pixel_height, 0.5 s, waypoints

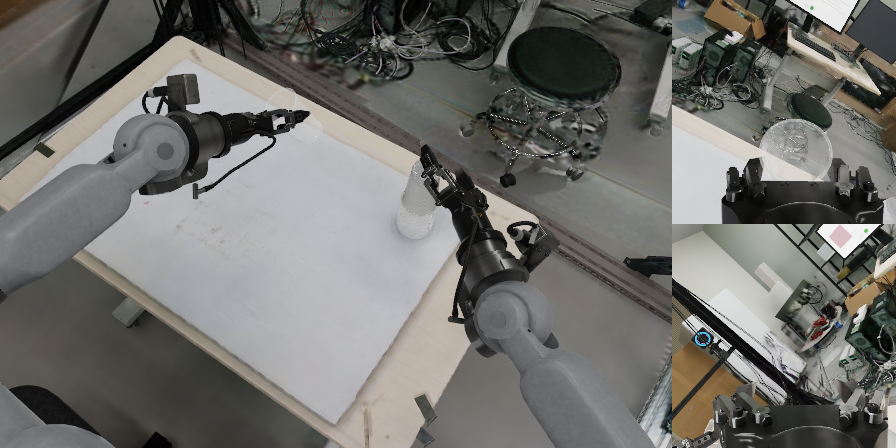R 164 722 573, -22 9 97, 69 71 10, 87. L -77 752 685, 58 48 65, 80 -48 -36, 65. Camera 1004, 0 85 53, 100 0 0

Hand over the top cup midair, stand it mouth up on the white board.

R440174255506495451501 L196122176485477537498
